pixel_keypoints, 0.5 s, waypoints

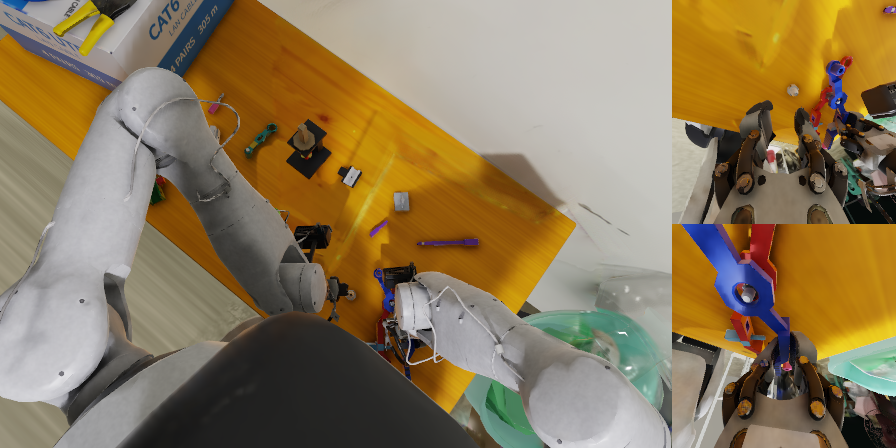R 155 235 971, 1 41 91, 99 -10 3, 13. L -8 136 948, 26 14 95, 96 -5 -26, 28. Camera 1039, 0 -25 -97

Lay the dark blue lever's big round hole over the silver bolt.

R579648517565667515577664515 L478597500509597499484598501
